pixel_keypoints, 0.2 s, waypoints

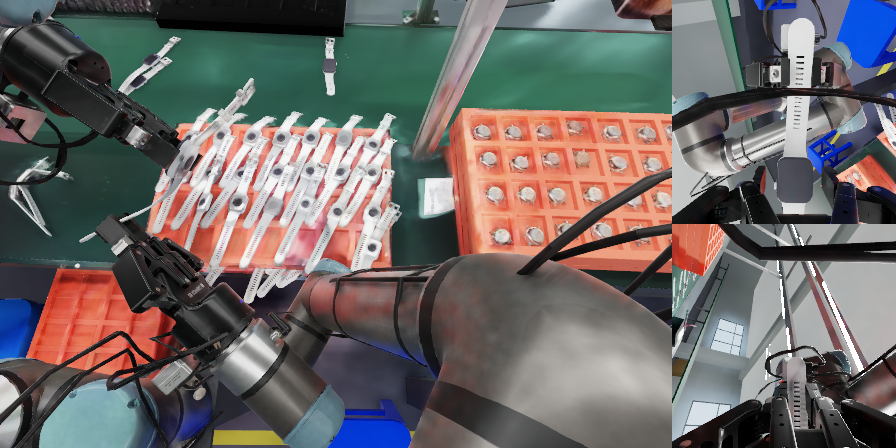R -230 5 367, -68 -73 -11, 4 11 -99, 21. L -162 -69 358, 80 59 10, -4 -11 99, 59. Camera 710, -1 -39 -92

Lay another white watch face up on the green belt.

R366625501291506474280509530 L245292500358405494329397507
